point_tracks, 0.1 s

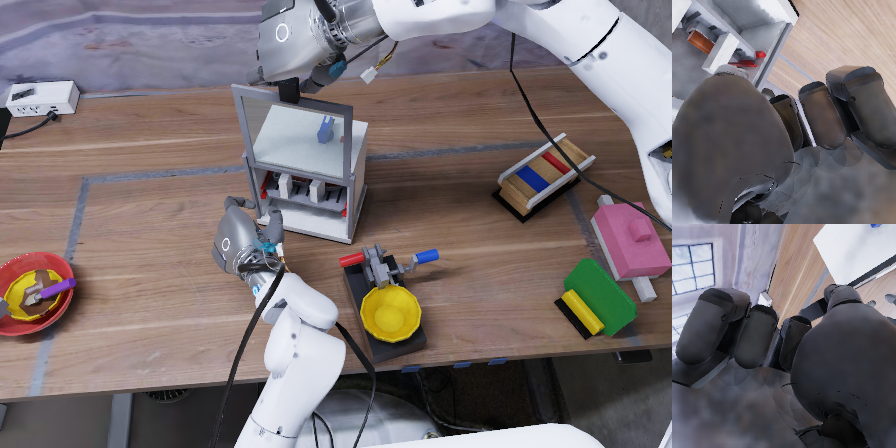R -63 -193 702, -7 1 100, 97 21 7, 25, tips -31 -140 247, -30 -176 249, -8 -135 152, 11 -139 143, 32 -146 135. L -131 -29 893, 22 -35 91, -97 -21 16, 22, tips -21 150 239, -20 179 238, 0 141 147, 18 145 139, 35 150 128. Camera 885, 0 -54 -84
0: (288.3, 54.6, 0.583)
1: (274.3, 80.4, 0.701)
2: (306.0, 87.9, 0.704)
3: (-0.031, -0.140, 0.247)
4: (-0.030, -0.176, 0.249)
5: (-0.008, -0.135, 0.152)
6: (0.011, -0.139, 0.143)
7: (0.032, -0.146, 0.135)
10: (233.6, 232.8, 0.784)
11: (250.1, 205.0, 0.897)
12: (272.8, 209.9, 0.890)
13: (-0.021, 0.150, 0.239)
14: (-0.020, 0.179, 0.238)
15: (0.000, 0.141, 0.147)
16: (0.018, 0.145, 0.139)
17: (0.035, 0.150, 0.128)

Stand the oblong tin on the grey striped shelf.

0: (288.3, 54.6, 0.583)
1: (283.1, 82.5, 0.702)
2: (297.3, 85.8, 0.703)
4: (-0.030, -0.175, 0.249)
5: (-0.009, -0.135, 0.152)
10: (196.6, 243.0, 0.771)
11: (221.9, 213.9, 0.883)
12: (245.5, 221.5, 0.874)
13: (-0.021, 0.151, 0.239)
14: (-0.019, 0.178, 0.238)
